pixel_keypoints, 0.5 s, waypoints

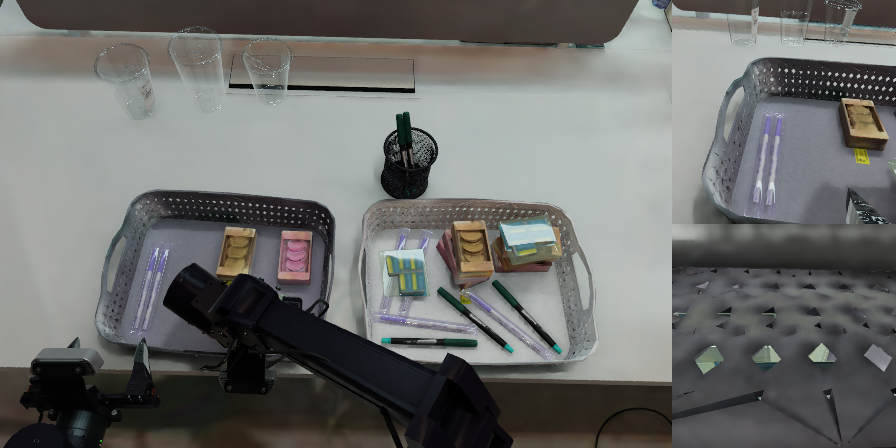R -115 135 862, 1 10 100, -100 -5 1, 64. L -300 163 765, 3 -73 69, 100 -1 -5, 88. Camera 870, 1 -49 -87

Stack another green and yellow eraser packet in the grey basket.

R411647508456642506394637508 L245815500
